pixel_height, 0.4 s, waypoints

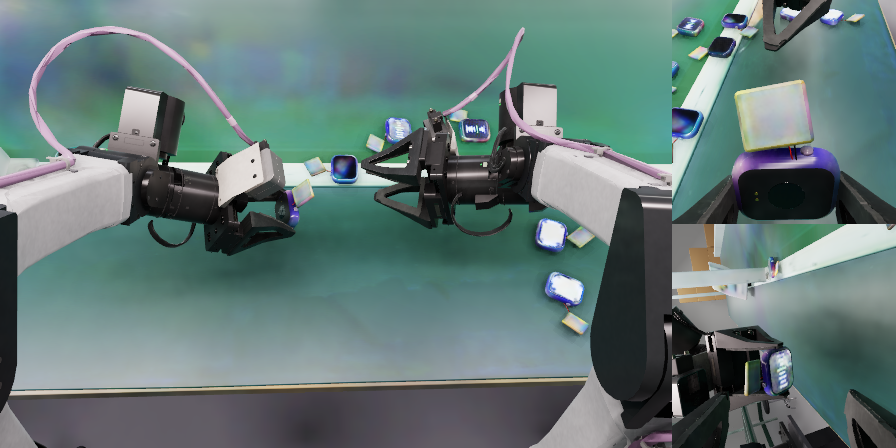R 88 562 387, -91 36 19, 35 93 -6, 60. L -32 593 355, 85 50 15, 18 -2 -98, 49. Camera 715, 5 86 50, 100 -6 0

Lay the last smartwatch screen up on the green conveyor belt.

R343173162492498534500 L289177158502490450490
